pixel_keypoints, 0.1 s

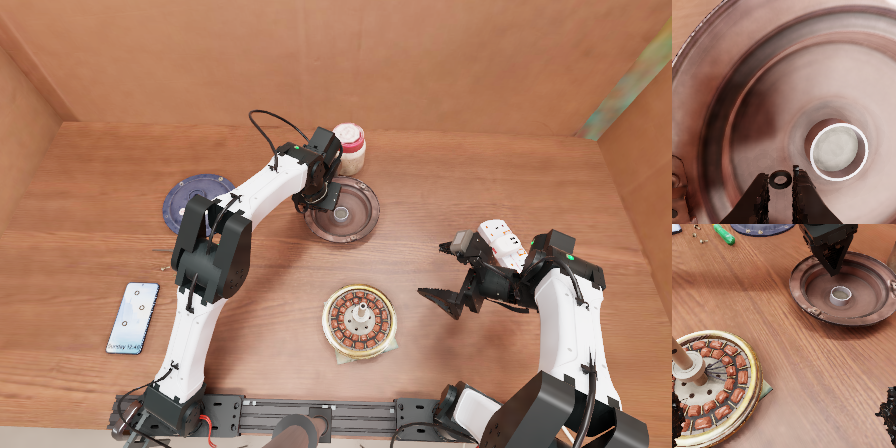R 184 84 683, -76 -13 63, 49 -75 44, 96. L -27 -48 913, 17 27 95, 94 24 -24, 10. Camera 825, 1 -48 -88

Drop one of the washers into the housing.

R666591500585609498610529502 L478444497493471498485468496
